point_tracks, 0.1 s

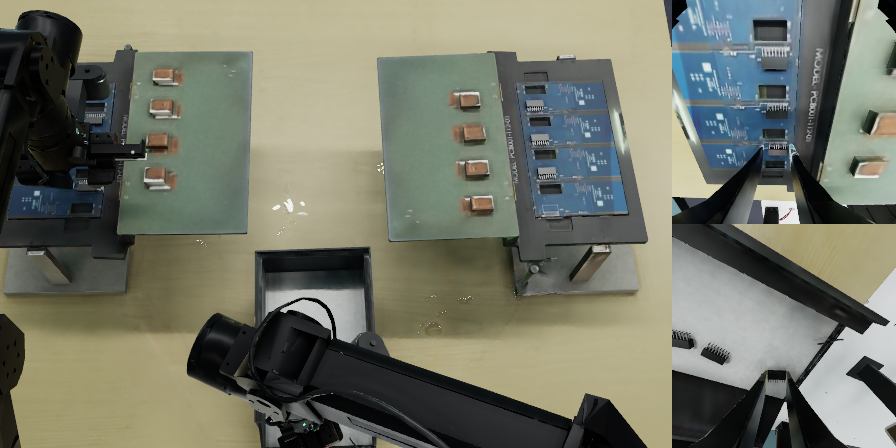R -37 210 860, 2 41 91, 39 83 -38, 19. L -291 -47 933, -1 37 93, 100 -1 1, 30. Camera 958, -1 -41 -91
0: (292.8, 396.9, 0.750)
1: (294.1, 404.1, 0.867)
2: (308.0, 438.2, 0.852)
10: (51.0, 134.7, 0.821)
11: (106.0, 183.1, 0.933)
12: (62.6, 183.5, 0.933)

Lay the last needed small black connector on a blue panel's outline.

0: (293.5, 395.0, 0.742)
1: (296.7, 408.2, 0.857)
2: (306.9, 433.0, 0.846)
10: (47.9, 131.3, 0.812)
11: (104.1, 179.9, 0.925)
12: (60.0, 180.4, 0.924)
